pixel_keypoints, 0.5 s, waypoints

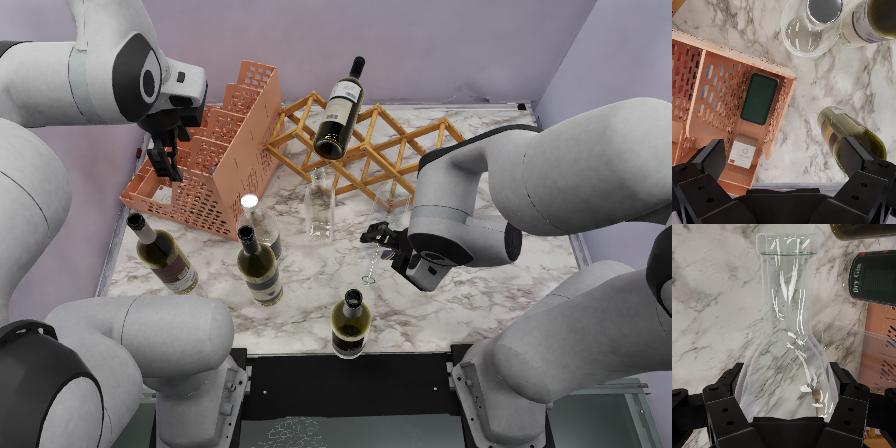R 88 49 928, -58 8 81, -70 -56 -44, 60. L -285 -122 781, -1 49 87, 2 87 -49, 85. Camera 935, 1 -50 -87

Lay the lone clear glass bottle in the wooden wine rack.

R585482573554492558542479577
